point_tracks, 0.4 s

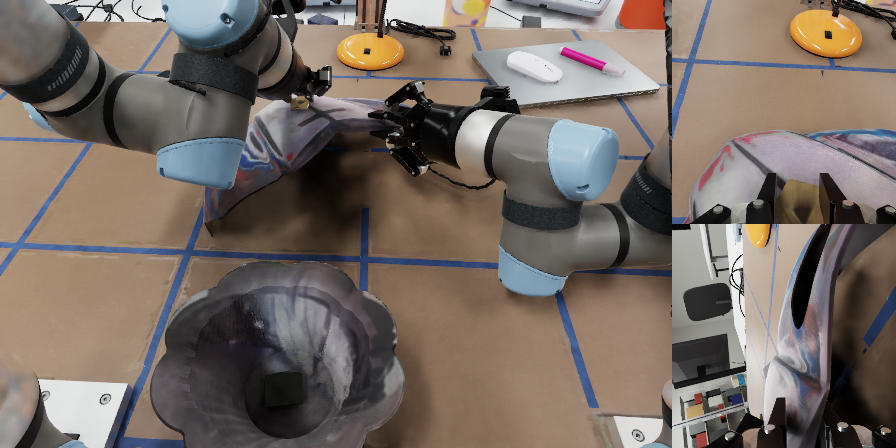R 63 -151 677, -61 -28 74, 14 88 45, 22. L -56 -199 695, 18 -3 98, 98 0 -18, 30. Camera 481, -1 -68 -73
0: (440.9, 133.7, 0.589)
1: (376.7, 109.0, 0.668)
2: (379.4, 136.4, 0.687)
10: (274.9, 70.9, 0.577)
11: (315.4, 93.5, 0.690)
12: (283.6, 95.1, 0.699)

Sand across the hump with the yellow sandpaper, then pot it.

0: (440.9, 133.7, 0.589)
1: (377.4, 116.2, 0.673)
2: (378.7, 129.5, 0.682)
10: (295.7, 59.9, 0.582)
11: (316.2, 92.3, 0.701)
12: (303.0, 91.9, 0.703)
